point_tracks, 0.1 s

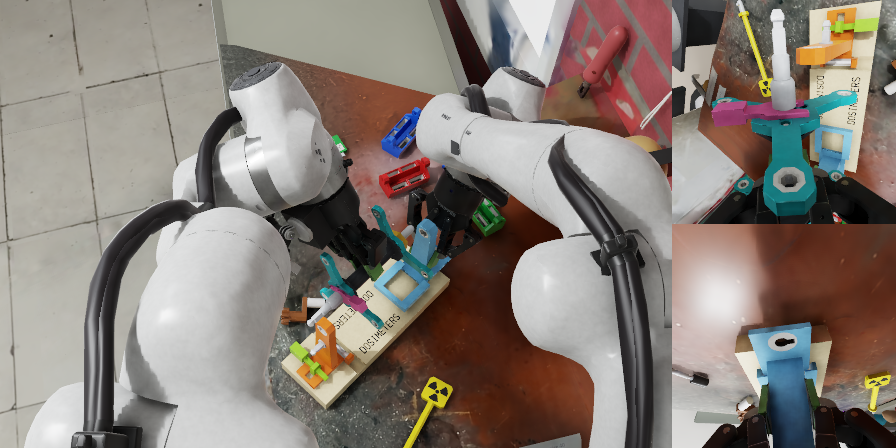R 147 49 1295, -35 75 56, 72 60 -36, 35. L 47 64 1116, 41 69 59, -66 -21 72, 22. Camera 1208, 0 -51 -86
0: (455.7, 197.9, 1.228)
1: (411.9, 243.6, 1.305)
2: (437.0, 263.9, 1.285)
10: (334.0, 209.4, 1.045)
11: (358.8, 264.8, 1.131)
12: (379.1, 272.3, 1.101)

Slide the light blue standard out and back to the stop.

0: (458.4, 194.9, 1.231)
1: (422.6, 247.3, 1.302)
2: (431.9, 254.8, 1.294)
10: (334.1, 209.4, 1.045)
11: (364.0, 266.7, 1.123)
12: (373.8, 270.3, 1.109)
